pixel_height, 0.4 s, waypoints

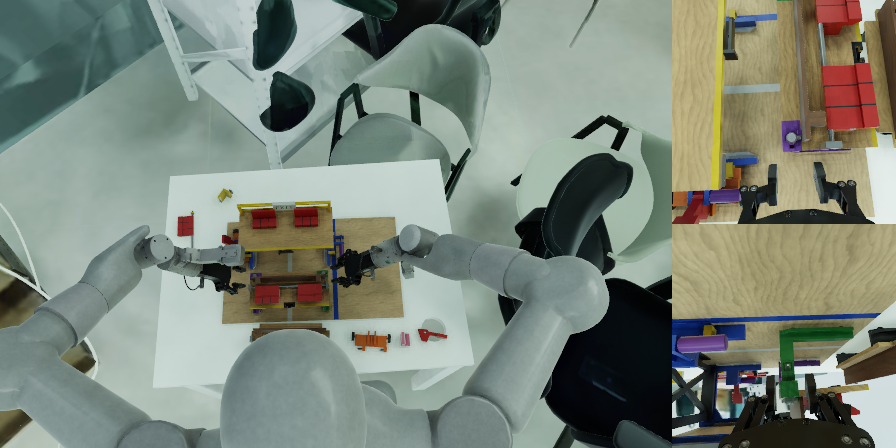R -2 1198 386, -70 71 -6, 8 0 -100, 28. L -249 1191 374, 58 81 4, 5 2 -100, 34. Camera 1278, 0 92 40, 100 1 0

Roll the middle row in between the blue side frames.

R339273079500501499501 L233275138495486495466
